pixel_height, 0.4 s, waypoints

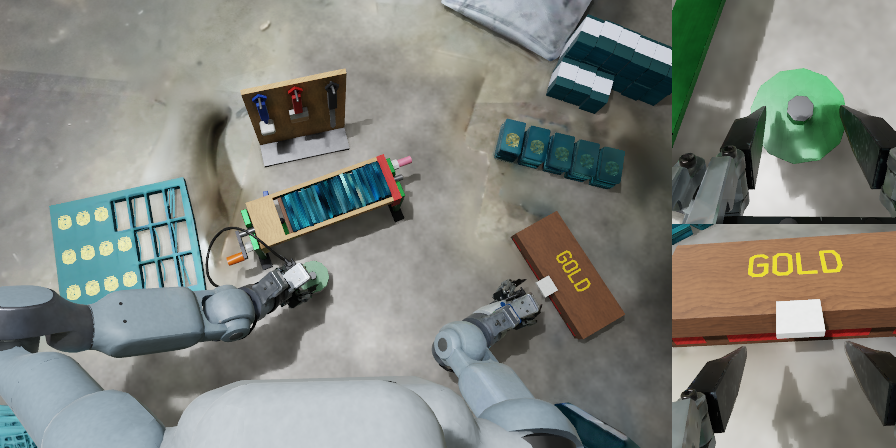R 458 1245 125, 72 57 40, 48 0 -87, 66. L -62 1241 163, 47 82 34, 59 0 -81, 49. Camera 1329, 0 97 23, 100 0 0

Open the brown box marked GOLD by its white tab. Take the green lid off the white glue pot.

R541289058500501500499 L311277063500500500501
